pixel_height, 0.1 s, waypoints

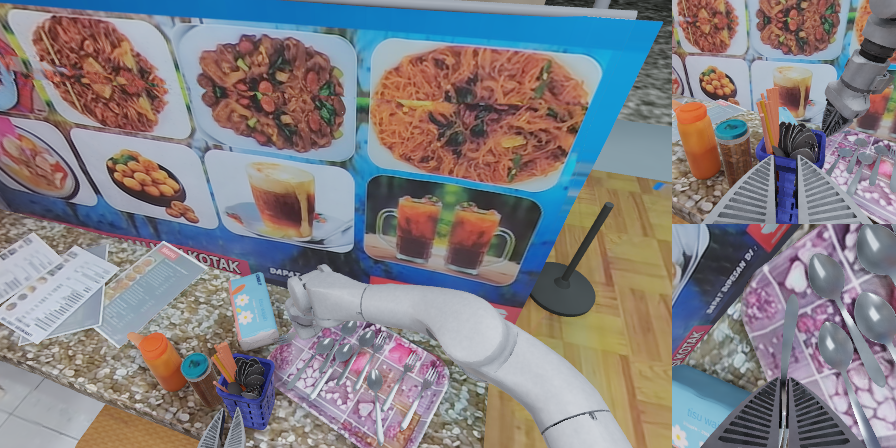R -118 963 584, -18 94 30, 46 35 -82, 6. L -229 830 313, -4 37 93, 100 -1 5, 21. Camera 1029, -2 70 71, 100 3 0

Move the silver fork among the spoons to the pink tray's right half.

R302330064499500499494 L229418199500500500502
